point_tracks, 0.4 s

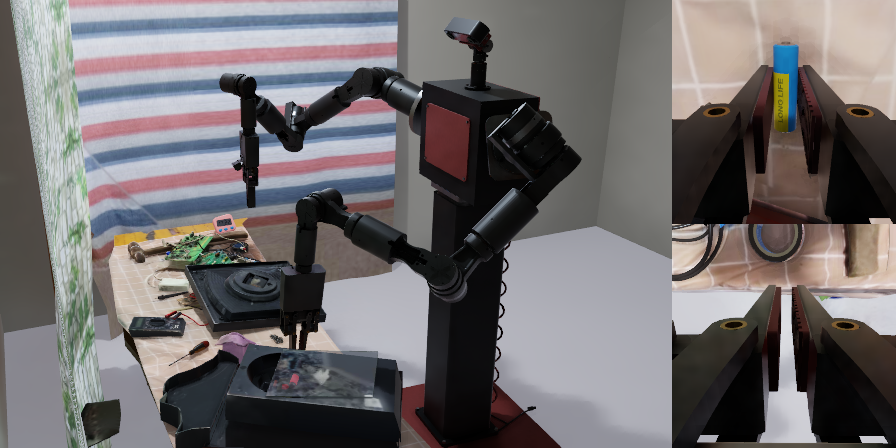R -263 -68 2268, -1 94 34, -32 -32 89, 6. L -92 302 1713, -9 93 37, 93 -6 37, 14. Camera 867, 0 -94 -34
0: (250.0, 164.6, 2.227)
1: (252.0, 203.4, 2.256)
2: (250.2, 200.9, 2.280)
10: (300.5, 307.9, 1.669)
11: (303.8, 352.3, 1.719)
12: (290.0, 354.1, 1.706)

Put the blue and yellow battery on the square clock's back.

0: (250.0, 164.6, 2.227)
1: (252.1, 203.4, 2.255)
2: (250.1, 200.7, 2.281)
10: (300.5, 307.9, 1.669)
11: (301.7, 352.7, 1.717)
12: (291.9, 354.0, 1.708)
